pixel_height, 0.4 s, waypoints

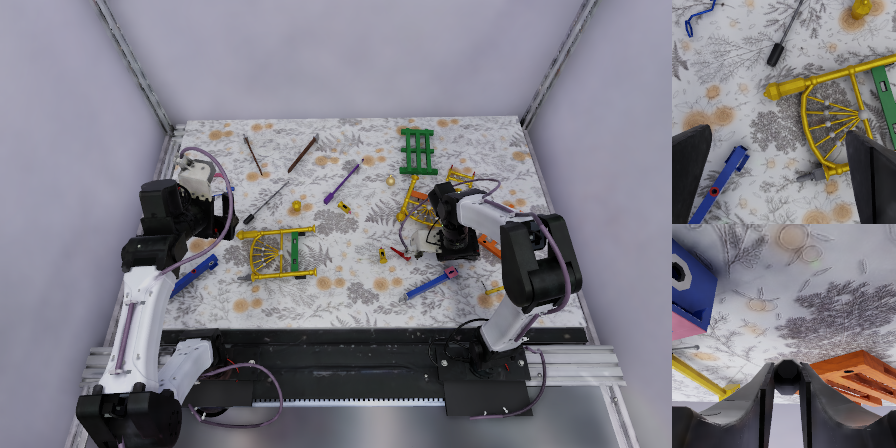R 330 916 444, 26 97 0, -1 1 100, 16. L -279 734 459, 19 56 80, 97 -1 -23, 85. Camera 949, -2 86 51, 100 2 0

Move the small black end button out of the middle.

R470256030501499491484 L216215215
